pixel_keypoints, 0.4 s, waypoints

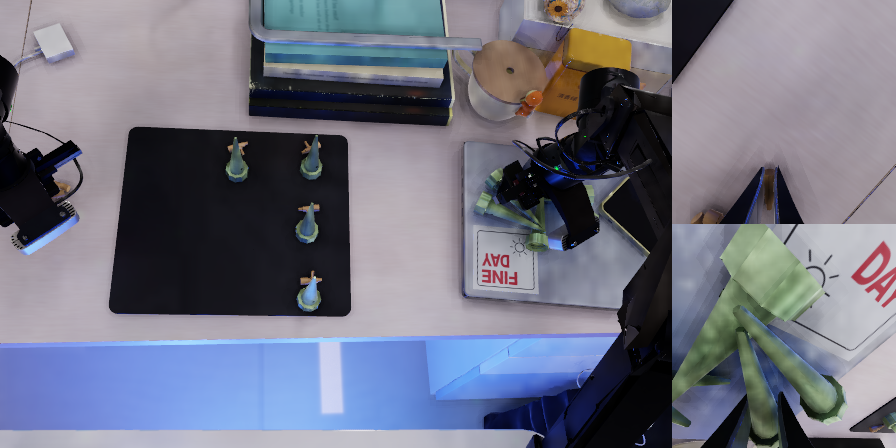R 233 -45 928, -39 26 88, -79 39 -46, 17. L -370 -1 865, 11 60 79, -75 57 -33, 7. Camera 849, 11 -38 -92

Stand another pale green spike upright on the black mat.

R735398487680439486667450491 L161403495202505497216491494
